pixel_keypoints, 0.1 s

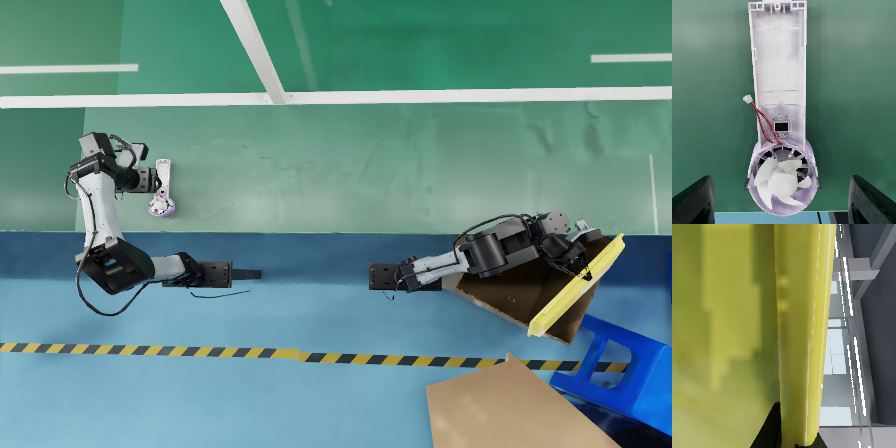R 640 132 1093, 68 72 -10, -6 -7 -100, 6. L -532 -114 1197, 7 3 100, 100 1 -7, 67. Camera 1258, -6 -12 -99

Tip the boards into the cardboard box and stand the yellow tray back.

R715526484747579477750580484 L288431500328440500296439500
